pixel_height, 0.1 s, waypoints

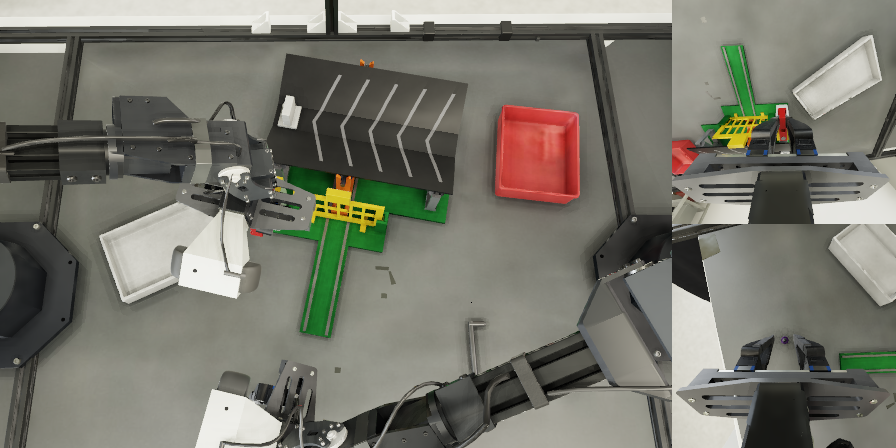R -107 727 -24, -56 82 13, 23 0 97, 35. L -103 668 215, -3 100 -1, -97 -3 22, 10. Camera 780, 0 95 30, 100 0 0

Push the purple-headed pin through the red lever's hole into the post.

R251419054501501499499 L254216122500501498495
